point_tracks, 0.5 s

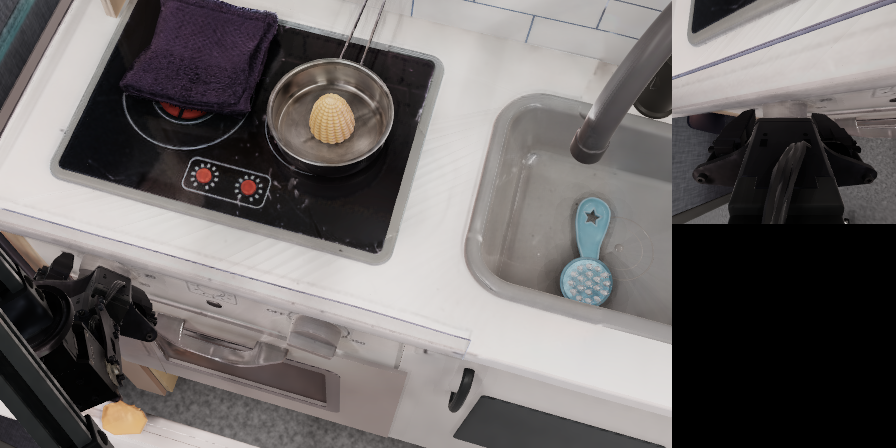R -196 52 691, -21 -31 93, 84 42 33, 55. Camera 659, 0 -41 -91
0: (88.0, 352.3, 0.580)
1: (53.7, 268.1, 0.678)
2: (139.7, 304.7, 0.703)

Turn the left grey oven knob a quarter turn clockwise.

0: (66.9, 371.1, 0.548)
1: (37.2, 283.5, 0.650)
2: (128.7, 320.6, 0.672)
